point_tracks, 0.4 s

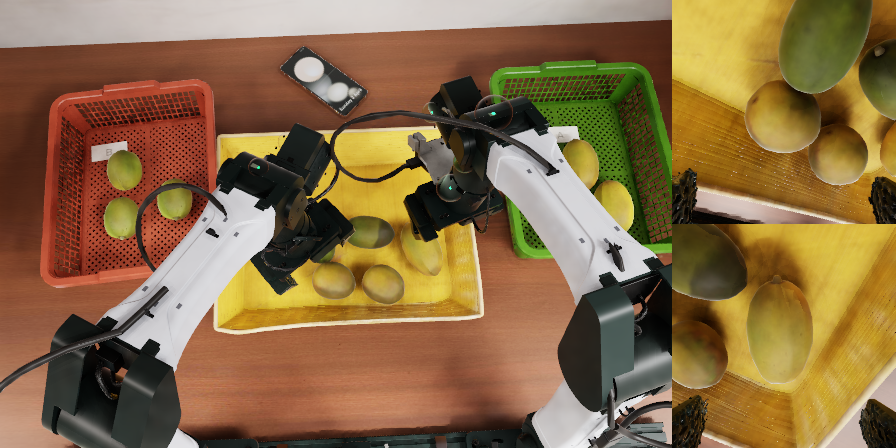R 153 -3 813, -12 41 91, 90 -35 27, 77. L -30 50 798, 24 38 89, 76 -65 7, 82. Camera 898, -1 -35 -94
0: (468.7, 182.9, 0.705)
1: (412.5, 233.8, 0.800)
2: (468.7, 210.7, 0.827)
10: (288.2, 227.8, 0.691)
11: (342.0, 236.1, 0.802)
12: (287.6, 282.5, 0.795)

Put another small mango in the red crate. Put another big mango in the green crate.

0: (456.3, 206.3, 0.752)
1: (408.3, 257.6, 0.844)
2: (456.5, 228.1, 0.875)
10: (289.4, 255.2, 0.736)
11: (348.0, 257.7, 0.839)
12: (295.2, 297.7, 0.846)
